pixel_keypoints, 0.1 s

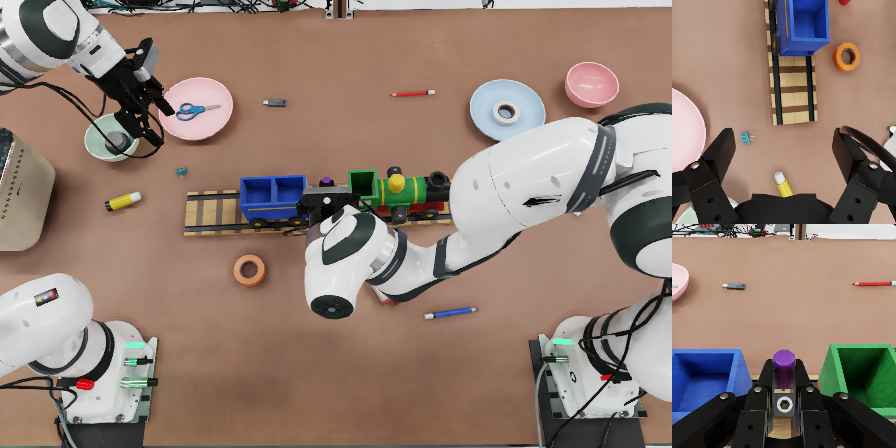R -20 -81 984, -4 -61 79, 100 -5 1, 18. L -353 -196 928, 38 55 74, -2 81 -59, 87. Camera 1035, -1 -36 -93

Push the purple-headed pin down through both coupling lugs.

R493497510487448509496448508 L289292500325384502337335498
